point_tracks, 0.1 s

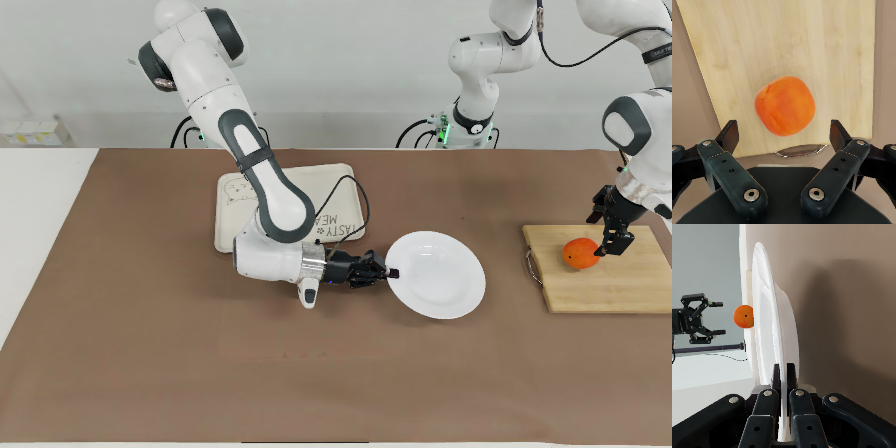R 125 111 916, 95 15 28, -32 57 75, 6. L 580 33 933, -1 59 81, -17 80 -58, 87. Camera 882, 1 -59 -81
0: (341.4, 267.7, 0.882)
1: (395.1, 271.4, 0.906)
2: (390.2, 277.1, 0.926)
10: (624.4, 205.3, 0.836)
11: (598.5, 258.6, 0.902)
12: (589.5, 219.6, 0.964)

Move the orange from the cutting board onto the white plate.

0: (341.3, 262.5, 0.883)
1: (394.3, 265.8, 0.911)
2: (390.5, 270.3, 0.926)
10: (624.4, 205.3, 0.836)
11: (598.4, 258.6, 0.902)
12: (589.5, 219.6, 0.964)
